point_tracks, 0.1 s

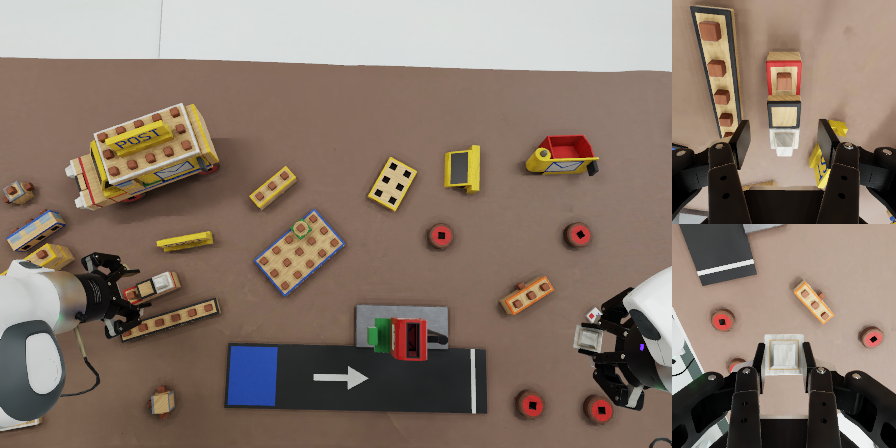R 341 154 578, -2 15 99, 23 -96 15, 31. L -358 119 789, 21 5 98, -38 -92 13, 62. Camera 878, 2 -15 -99
0: (660.0, 352.5, 0.459)
1: (589.3, 359.4, 0.574)
2: (594.6, 320.9, 0.581)
10: (88.3, 297.3, 0.671)
11: (132.1, 268.6, 0.794)
12: (146.4, 310.7, 0.783)

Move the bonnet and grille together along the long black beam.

0: (659.8, 352.6, 0.459)
1: (590.7, 347.8, 0.576)
2: (592.8, 332.5, 0.579)
10: (90.2, 298.8, 0.682)
11: (133.9, 270.8, 0.805)
12: (147.5, 312.6, 0.794)
